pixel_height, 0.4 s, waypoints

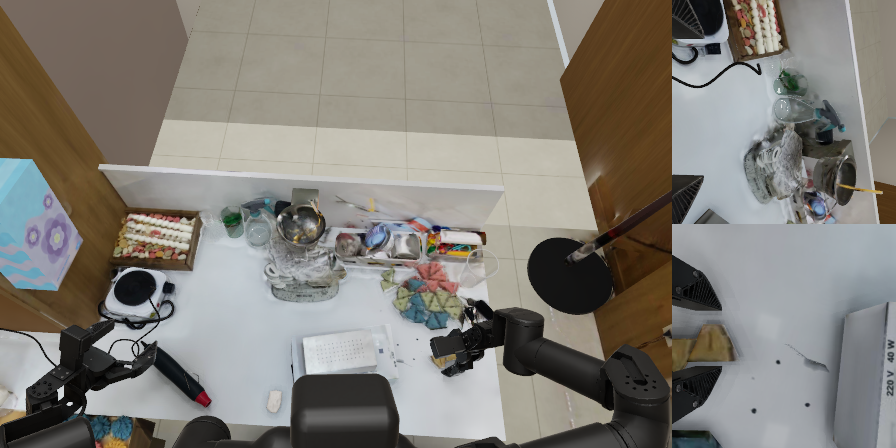R 309 1286 301, -27 96 -6, -22 0 98, 52. L -418 1001 295, 34 58 74, 91 0 -42, 108. Camera 1316, 1 87 49, 100 -1 0

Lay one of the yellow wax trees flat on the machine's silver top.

R440360009500500500499
